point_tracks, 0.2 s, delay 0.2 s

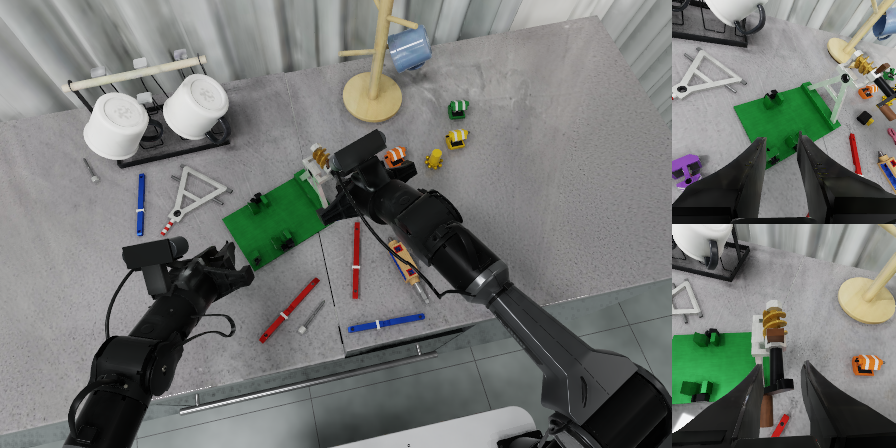R 20 -74 684, -40 -34 85, 84 -50 19, 29. L -173 45 644, 18 -49 85, 94 -17 -30, 23. Camera 759, -1 -40 -92
0: (386.2, 198.9, 0.581)
1: (335.7, 184.7, 0.679)
2: (361.6, 169.7, 0.689)
10: (181.2, 305.9, 0.542)
11: (233.1, 251.7, 0.638)
12: (208.2, 255.9, 0.651)

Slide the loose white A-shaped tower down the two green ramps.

0: (425.9, 208.8, 0.543)
1: (367.2, 186.8, 0.639)
2: (395.7, 172.2, 0.648)
10: (168.2, 303.8, 0.550)
11: (223.1, 249.0, 0.642)
12: (199.0, 251.5, 0.656)
